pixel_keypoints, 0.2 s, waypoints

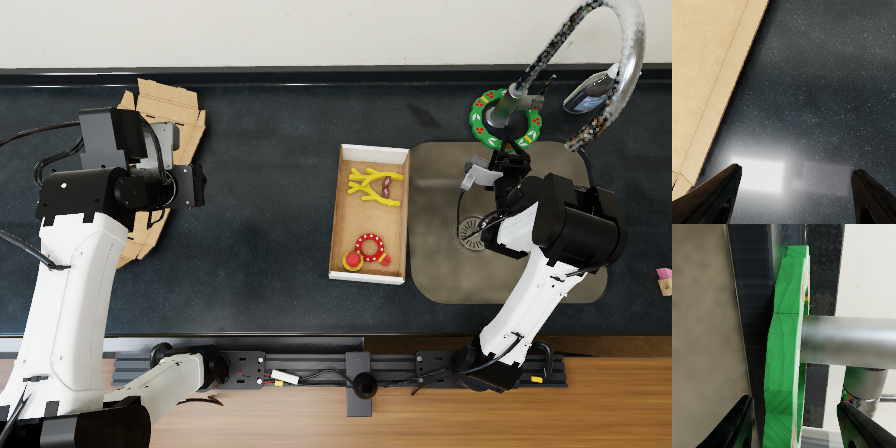R 393 -178 846, 9 -90 43, -1 -43 -90, 43. L -267 -71 632, 0 -17 99, 100 -1 -1, 61. Camera 780, -1 -26 -96

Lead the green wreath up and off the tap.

R668449504656399509669371502 L314447500371440500327440500
